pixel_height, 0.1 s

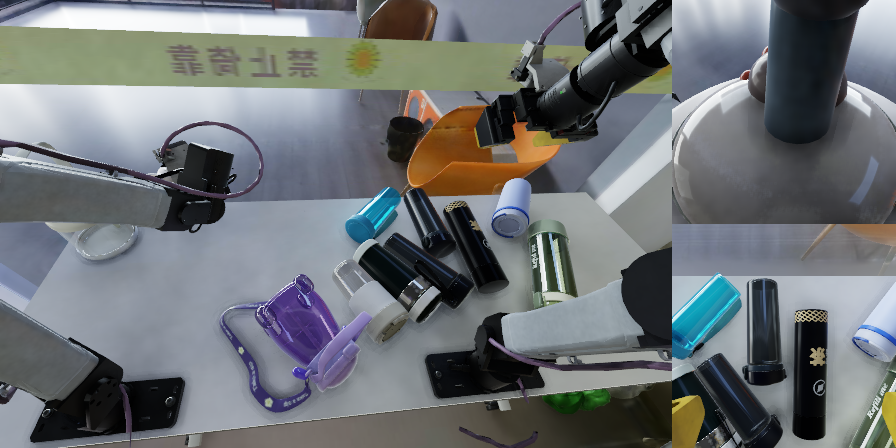R 307 244 405, -6 88 46, 99 0 13, 94. L -301 424 460, -55 41 73, 79 -4 62, 81. Camera 542, 4 76 65, 100 -5 0

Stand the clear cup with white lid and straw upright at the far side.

R513141298 L170171154520483511459
